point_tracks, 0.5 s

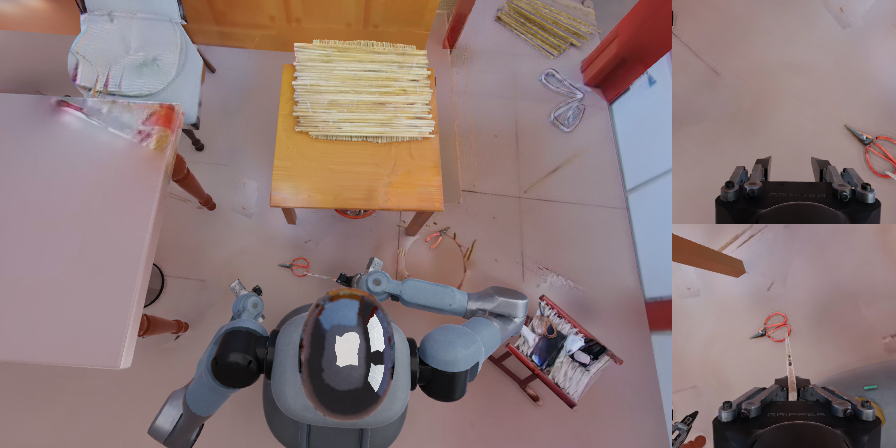R 9 210 1325, -39 10 92, 82 49 30, 8. L -339 270 1428, -20 1 98, 82 -54 18, 45. Camera 1706, 0 -29 -96
0: (352.4, 282.7, 1.215)
1: (335.3, 279.3, 1.321)
2: (341.5, 282.7, 1.330)
10: (249.8, 297.7, 1.310)
11: (257.8, 287.3, 1.433)
12: (243.7, 296.7, 1.422)

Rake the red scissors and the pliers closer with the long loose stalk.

0: (352.6, 280.7, 1.179)
1: (336.9, 276.0, 1.288)
2: (341.2, 279.0, 1.293)
10: (249.8, 297.7, 1.310)
11: (257.6, 287.4, 1.433)
12: (243.8, 296.6, 1.422)
